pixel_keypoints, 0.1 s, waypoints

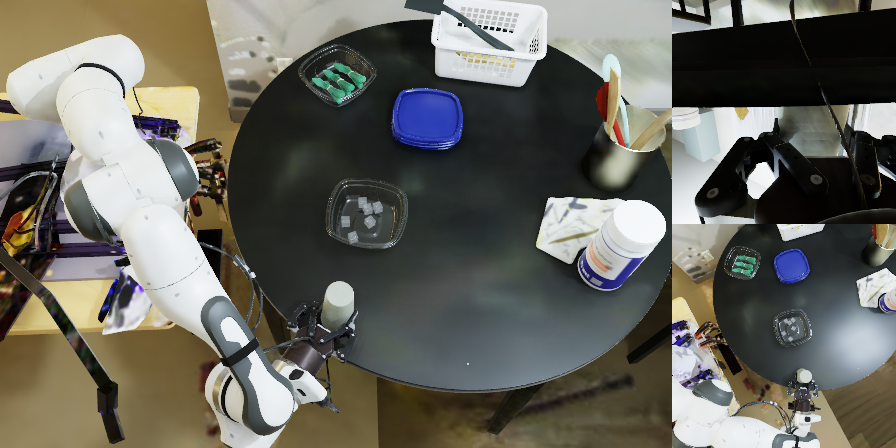R 9 169 1290, 53 -71 46, -84 -47 26, 66. Camera 1241, -1 -51 -86

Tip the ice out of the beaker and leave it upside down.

R472693501525642500485606504
